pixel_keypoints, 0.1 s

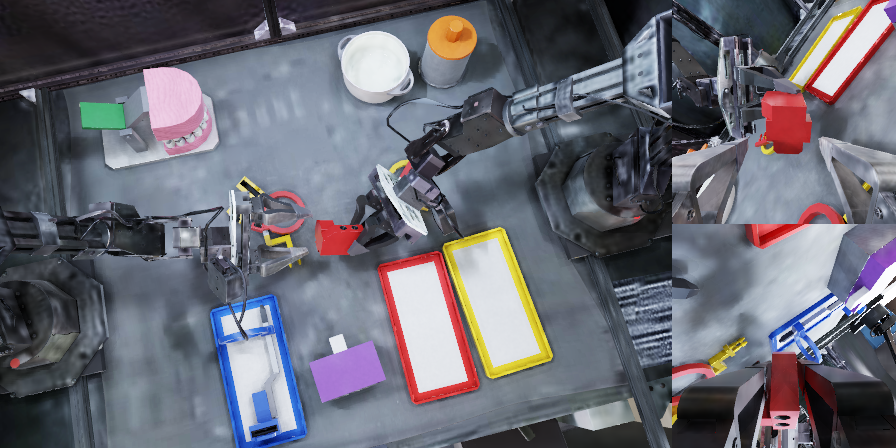R 27 31 822, -61 70 37, 21 60 -77, 17. L -50 15 814, 97 -2 23, -12 81 58, 61. Camera 887, -1 -24 -97

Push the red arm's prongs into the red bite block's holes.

R569445500516524492519536508 L396520506472549509478483506
